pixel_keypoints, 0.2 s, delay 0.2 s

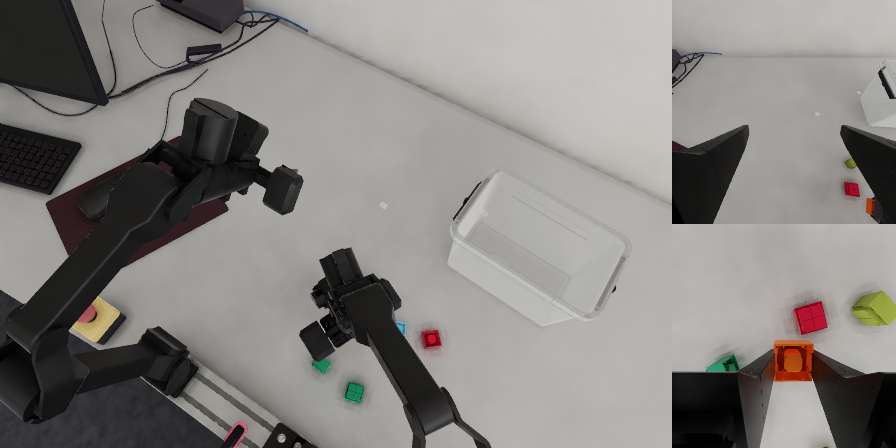R 20 191 880, -10 29 95, 84 -49 24, 26. L -106 -102 737, 43 -28 86, 83 49 -26, 86. Camera 935, 0 -44 -90

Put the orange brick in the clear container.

R587600401556585423573576416 L387427500
